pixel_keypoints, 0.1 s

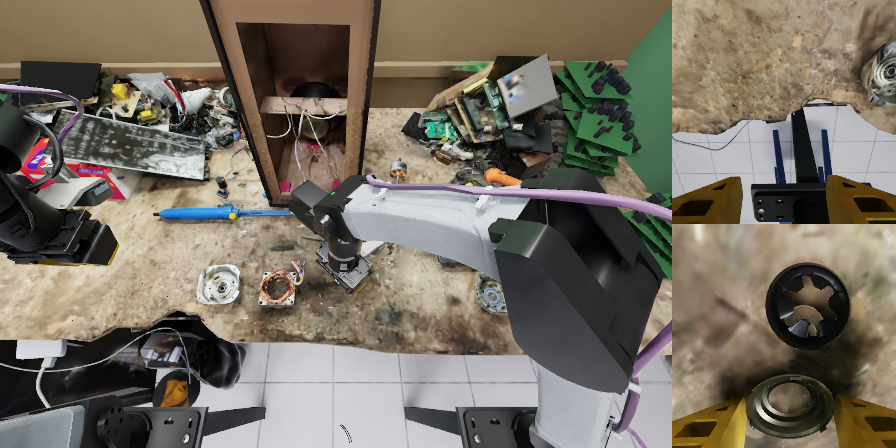R 15 106 573, 1 54 84, 71 59 -39, 39. L -364 51 412, 0 54 84, 100 -1 0, 37. Camera 556, 0 -53 -85

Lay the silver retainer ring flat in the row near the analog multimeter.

R517529440511568439519577464 L176482499
